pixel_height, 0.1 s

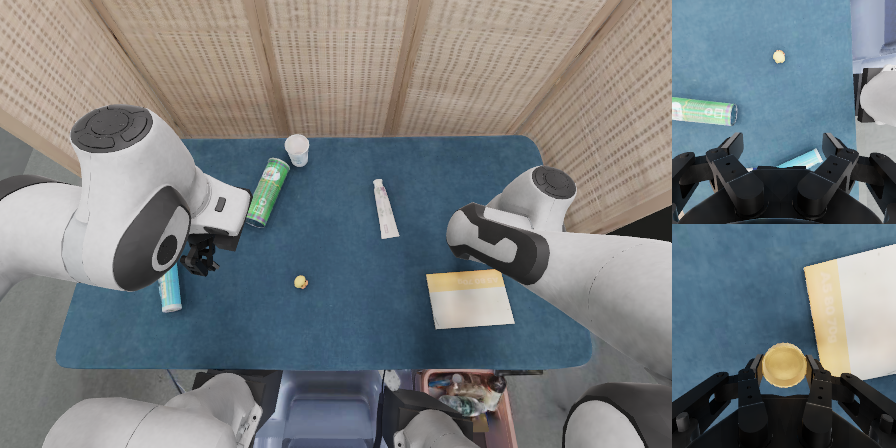R 346 777 238, -1 100 -1, -16 -1 -99, 44. L -218 568 175, -3 100 -4, -18 -4 -98, 85. Camera 877, 0 94 35, 100 0 0

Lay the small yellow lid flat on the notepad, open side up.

R471255099501500500460
